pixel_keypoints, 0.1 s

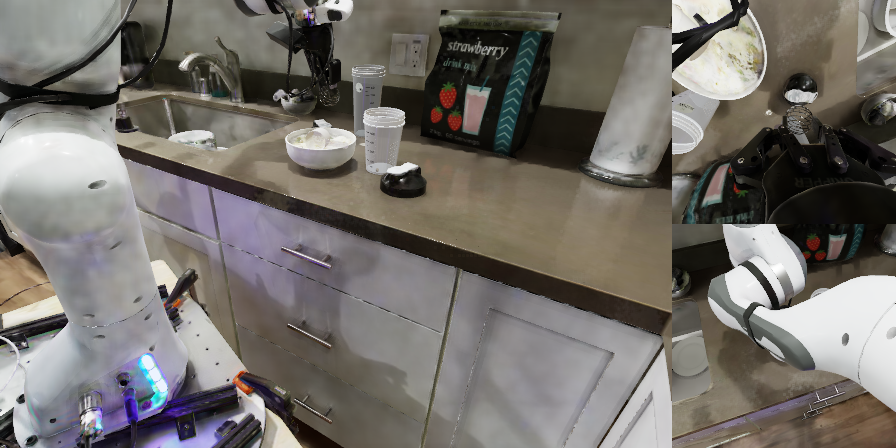R -22 -348 989, 16 68 71, -52 -56 65, 46. Camera 352, 0 -86 -51

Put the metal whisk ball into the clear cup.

R493187431502271444497267418
